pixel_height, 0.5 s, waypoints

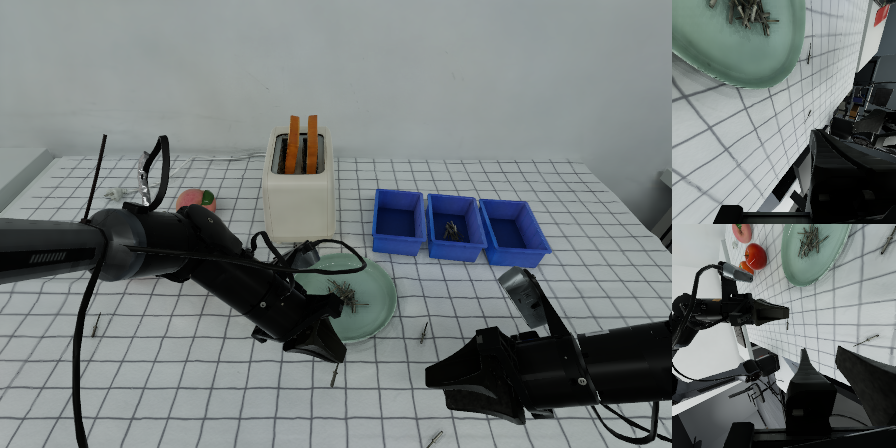R 124 376 166, -78 61 14, 61 79 -10, 37. L 6 417 225, 69 70 -17, 68 -71 -18, 1. Camera 513, 1 67 74, 100 -2 0

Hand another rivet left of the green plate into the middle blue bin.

R446388135499499500501 L409360111491491475499
